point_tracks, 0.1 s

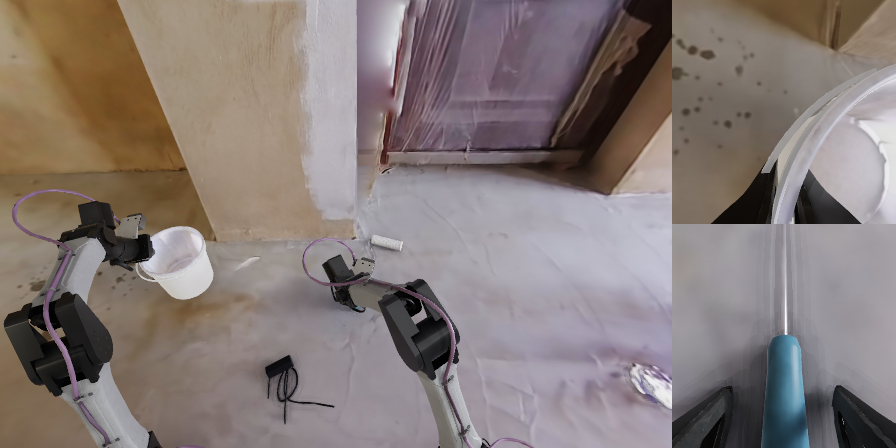R 79 201 1002, 27 11 95, 92 25 -29, 59. L -527 80 908, 3 17 98, 98 -19 0, 9. Camera 878, -2 -69 -72
0: (352.6, 291.7, 0.887)
1: (349.4, 284.5, 1.013)
2: (373.5, 292.3, 0.990)
10: (119.6, 248.4, 0.789)
11: (154.2, 251.5, 0.908)
12: (144.1, 253.4, 0.908)

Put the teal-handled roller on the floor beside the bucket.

0: (353.4, 291.3, 0.889)
1: (356.0, 286.1, 1.009)
2: (367.1, 289.6, 0.999)
10: (103.2, 246.9, 0.802)
11: (137.6, 250.8, 0.920)
12: (130.7, 252.3, 0.920)
